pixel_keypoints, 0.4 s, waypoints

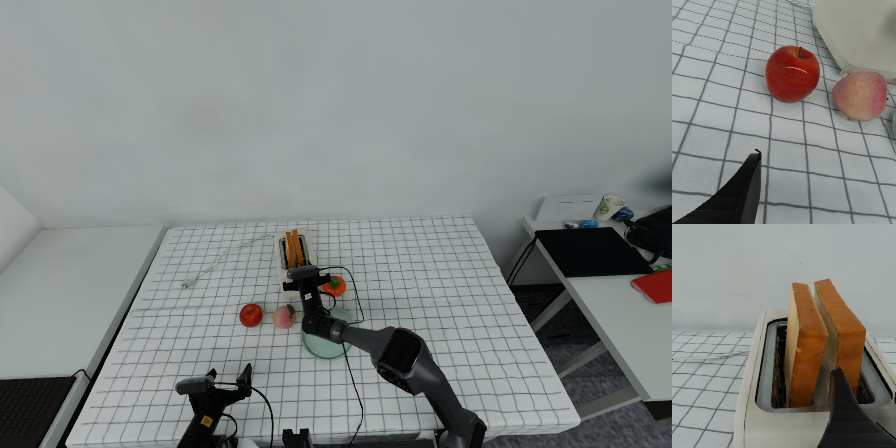R -105 134 926, -25 -59 77, 97 -16 18, 29. L -281 394 768, 10 -36 93, 96 -22 -19, 100. Camera 942, -3 -70 -72

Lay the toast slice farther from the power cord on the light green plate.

R472595528457556524475551525
